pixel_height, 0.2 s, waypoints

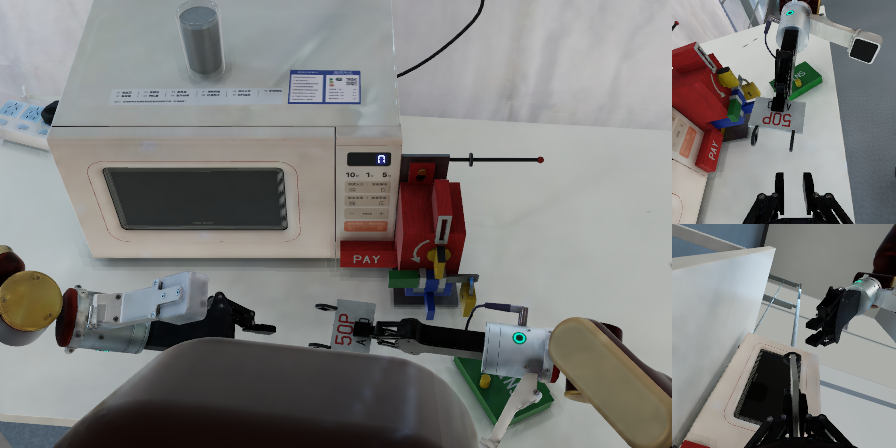R 30 800 489, -98 8 20, -14 -94 -31, 5. L -83 788 468, 86 48 16, 0 33 -94, 18. Camera 939, 0 78 63, 100 0 0

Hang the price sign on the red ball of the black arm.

R391326147500511504495 L258331160498490493501
